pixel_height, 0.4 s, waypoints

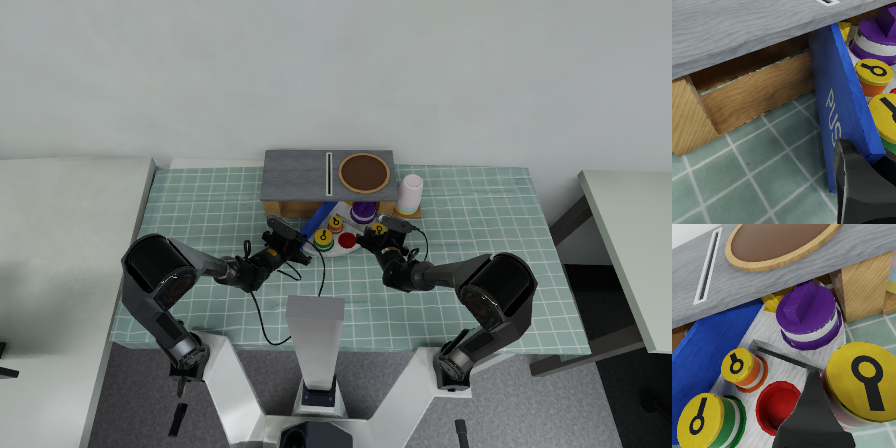R 123 829 478, -13 59 80, 94 33 -9, 44. L -80 842 471, 47 53 71, 84 0 -55, 8. Camera 914, 1 85 52, 100 -2 0

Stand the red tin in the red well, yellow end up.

R359229100522481476456 L301238072500500500494
